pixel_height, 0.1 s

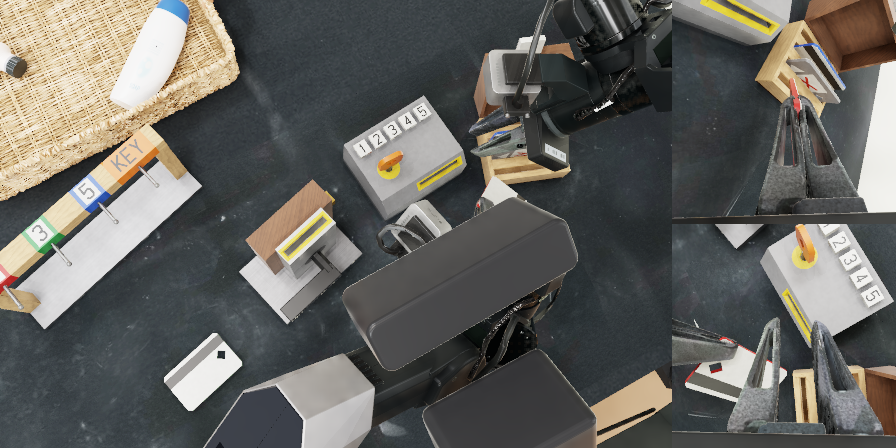R 156 647 230, -67 74 -10, -2 11 99, 23. L 165 695 165, 9 63 77, 48 -71 52, 4. Camera 817, 0 98 21, 100 0 0

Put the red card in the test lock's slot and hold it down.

R505150182511489509501 L480207123497489485496
